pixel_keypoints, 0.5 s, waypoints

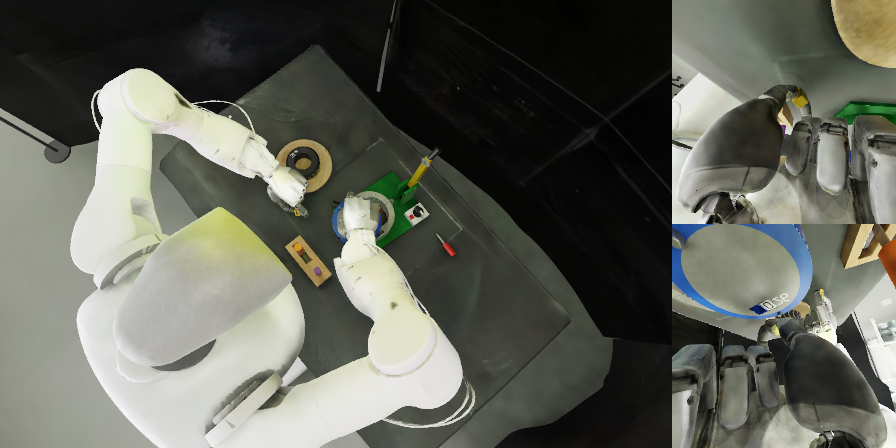R 31 -43 1019, -11 -13 99, -46 89 6, 0, tips -41 -92 190, -40 -95 190, -27 -77 97, -7 -79 92, 11 -87 82. L -116 -37 1132, 19 46 87, 94 17 -30, 14, tips -44 82 192, -46 105 192, -27 78 99, -5 79 94, 13 85 84. Camera 1119, -2 -24 -97

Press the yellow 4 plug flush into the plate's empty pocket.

R519483500t500500500 L437444517457485501451489494t500499500i500500500r500500500
